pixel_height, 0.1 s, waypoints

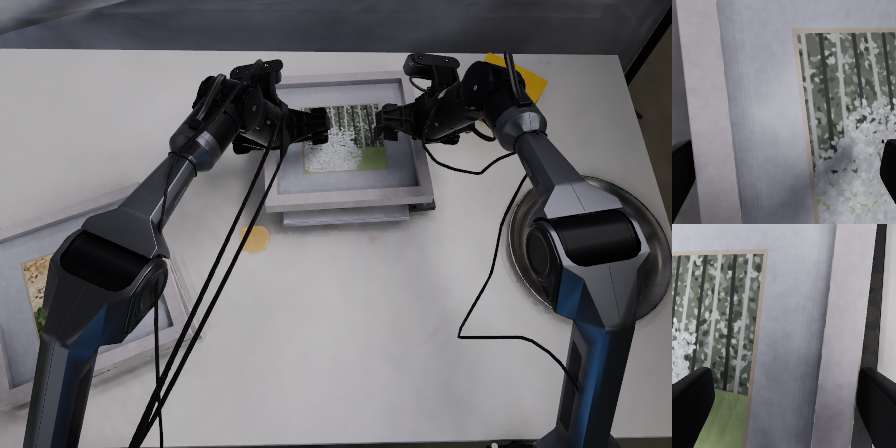R 140 776 522, -37 89 28, 93 33 16, 80. L -41 780 512, 29 89 36, 95 -30 -3, 100. Camera 860, 4 91 42, 100 -4 0

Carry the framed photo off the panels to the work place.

R398142102501495503499 L314143109504504494500
